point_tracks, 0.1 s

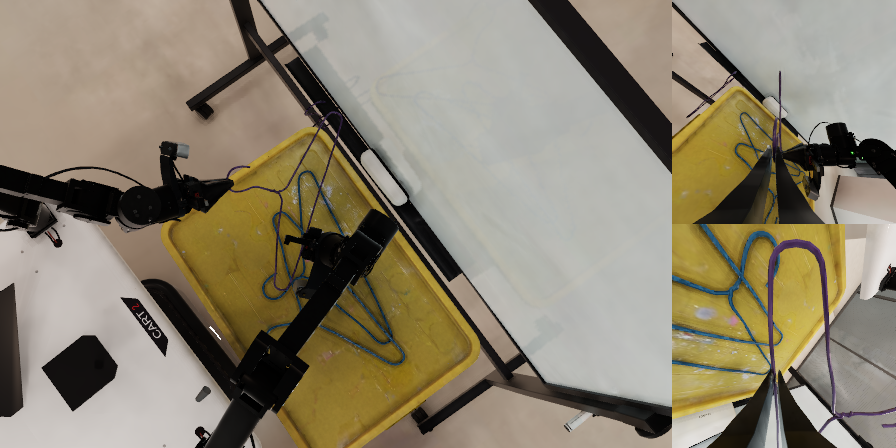R -58 29 1279, -53 -18 83, -79 -24 -56, 6. L -196 -71 1175, 82 -31 48, 55 20 -81, 5. Camera 1304, 0 -21 -98
0: (339.1, 252.6, 1.179)
1: (311.5, 240.5, 1.286)
2: (300.7, 237.5, 1.272)
10: (161.7, 204.5, 1.117)
11: (228.5, 185.3, 1.165)
12: (222.8, 183.2, 1.185)

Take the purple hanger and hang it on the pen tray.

0: (339.2, 252.6, 1.179)
1: (310.4, 240.1, 1.284)
2: (302.0, 237.8, 1.273)
10: (161.6, 204.6, 1.117)
11: (228.3, 185.9, 1.165)
12: (223.7, 184.2, 1.182)
